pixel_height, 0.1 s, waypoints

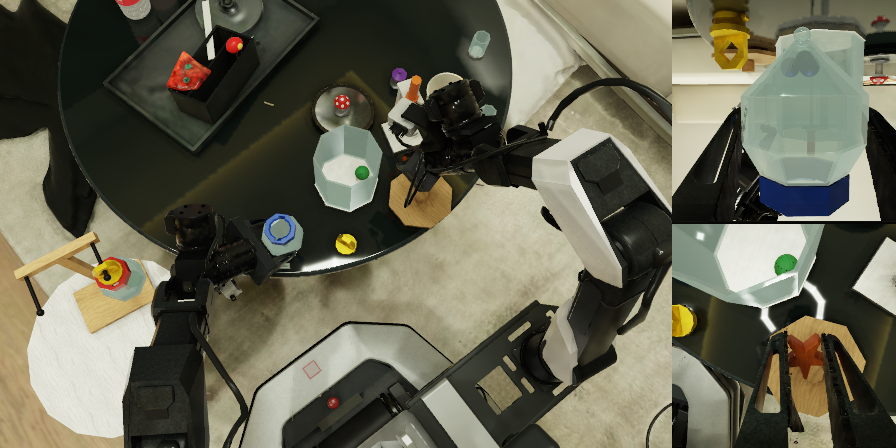R 118 843 364, -48 83 28, 60 8 80, 17. L -95 896 248, 65 57 50, -61 0 79, 66. Camera 992, 0 96 29, 100 0 0

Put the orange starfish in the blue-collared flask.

R388168164506488504485 L280236097500500500486
